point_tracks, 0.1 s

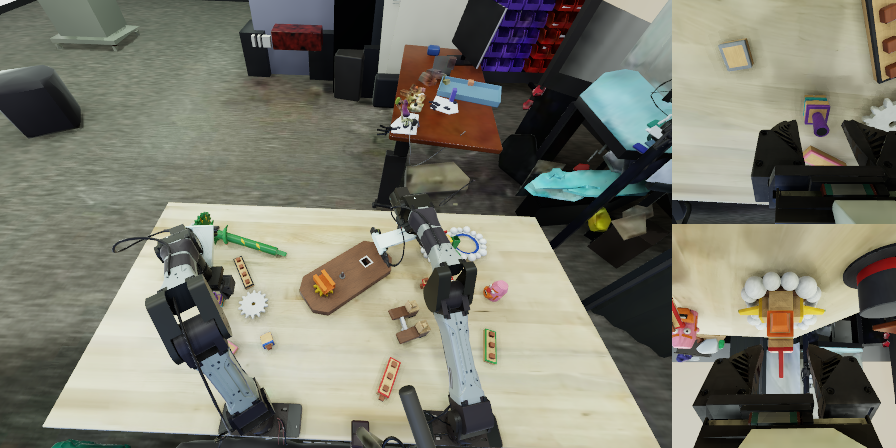R 352 44 968, 67 30 68, -28 -74 61, 57. L -373 215 858, -2 63 77, 100 -3 6, 57. Camera 865, 2 -63 -78
0: (422.1, 226.5, 0.886)
1: (443.9, 245.7, 0.944)
2: (432.6, 228.5, 0.991)
10: (200.4, 275.2, 0.765)
11: (227.0, 293.9, 0.860)
12: (201.2, 295.0, 0.856)

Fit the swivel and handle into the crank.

0: (422.8, 226.7, 0.885)
1: (444.9, 246.3, 0.941)
2: (433.5, 229.1, 0.989)
10: (201.6, 276.2, 0.779)
11: (227.4, 293.5, 0.877)
12: (201.8, 294.5, 0.871)
